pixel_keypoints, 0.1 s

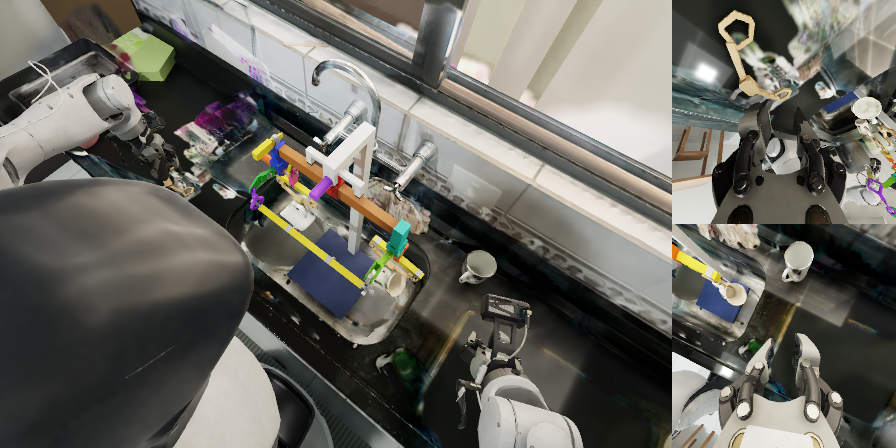R 274 216 704, 14 -21 97, 97 21 -10, 27. L -449 -145 1038, 29 56 77, 94 -30 -14, 26. Camera 931, 0 -45 -89

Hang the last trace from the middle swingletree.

R663730500630666501659676500 L310365518344412518325420514
